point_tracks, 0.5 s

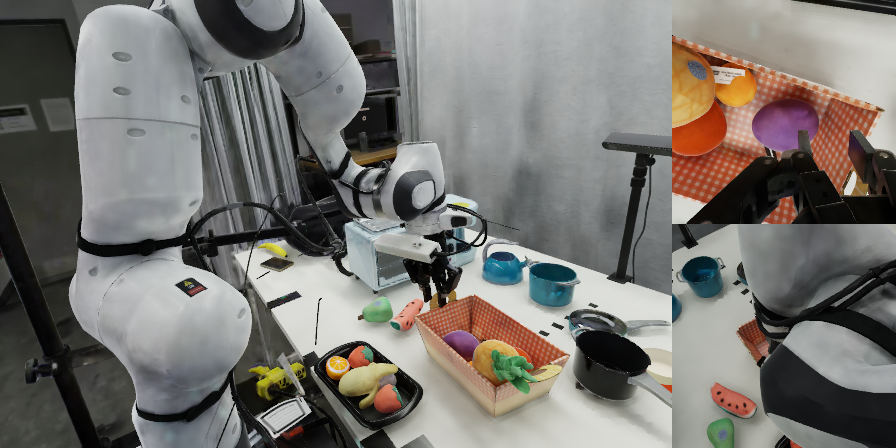R 218 165 802, 18 93 32, -64 -13 75, 34. Camera 614, -13 -93 -33
0: (429.3, 249.3, 0.764)
1: (445.4, 302.4, 0.782)
2: (424.7, 295.4, 0.822)

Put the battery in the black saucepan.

0: (476.5, 241.6, 0.785)
1: (491.2, 294.1, 0.799)
2: (468.5, 288.1, 0.839)
